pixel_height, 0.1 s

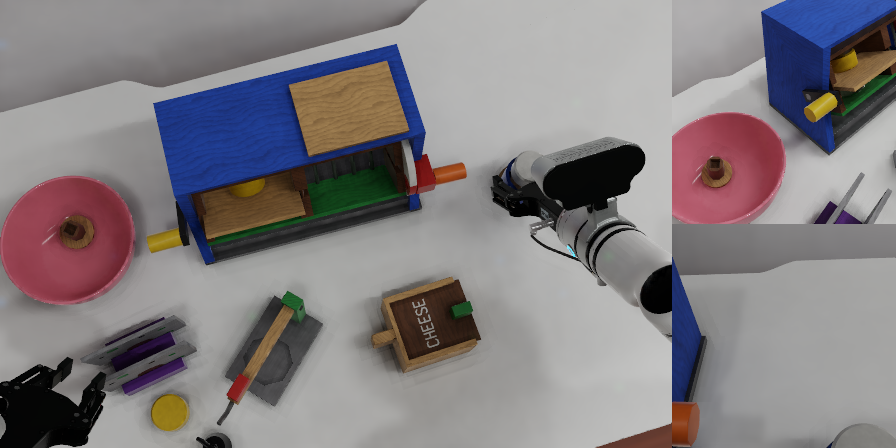R 224 907 334, -21 75 63, 95 1 30, 60. L -242 781 86, 27 74 61, 92 -2 -39, 31. Camera 947, 0 96 29, 100 0 0

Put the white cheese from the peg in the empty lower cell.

R531173057510500503501 L079379166500500500501
